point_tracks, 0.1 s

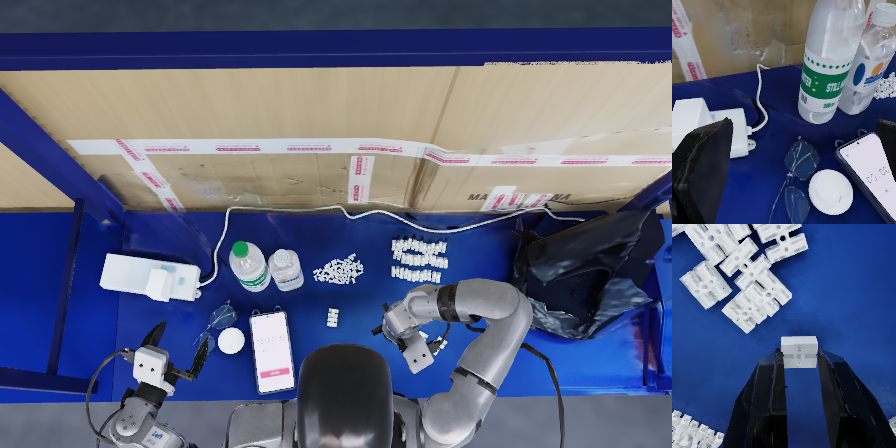R 118 222 1078, 0 34 94, -86 48 -17, 18. L -272 197 940, 31 -75 58, 95 29 -13, 80. Camera 1112, 0 -34 -94
0: (400.6, 323.1, 0.965)
1: (401.3, 327.6, 1.082)
2: (385.8, 337.1, 1.075)
10: (149.2, 397.3, 0.870)
11: (209.4, 342.9, 0.934)
12: (158.7, 325.4, 0.947)

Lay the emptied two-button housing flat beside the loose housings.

0: (400.8, 324.7, 0.966)
1: (400.9, 330.3, 1.082)
2: (386.9, 338.8, 1.076)
10: (149.1, 397.3, 0.870)
11: (209.4, 342.9, 0.934)
12: (158.6, 325.4, 0.947)
